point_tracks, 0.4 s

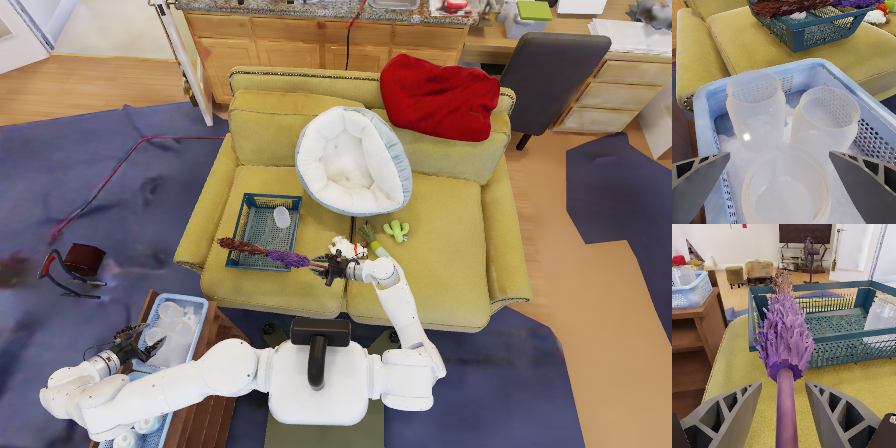R -84 162 1395, -89 -5 46, 29 -84 47, 37. L -634 381 1262, 43 -28 86, 84 48 -27, 76. Camera 1403, 0 -49 -87
0: (342.1, 269.3, 1.339)
1: (312.0, 272.7, 1.381)
2: (316.6, 259.6, 1.408)
10: (122.1, 353.2, 1.159)
11: (164.2, 340.8, 1.249)
12: (144.9, 325.6, 1.275)

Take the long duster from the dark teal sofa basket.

0: (340.4, 269.6, 1.349)
1: (310.5, 273.0, 1.391)
2: (315.1, 260.0, 1.418)
10: (112.0, 350.2, 1.107)
11: (156.7, 337.8, 1.197)
12: (136.5, 321.8, 1.223)
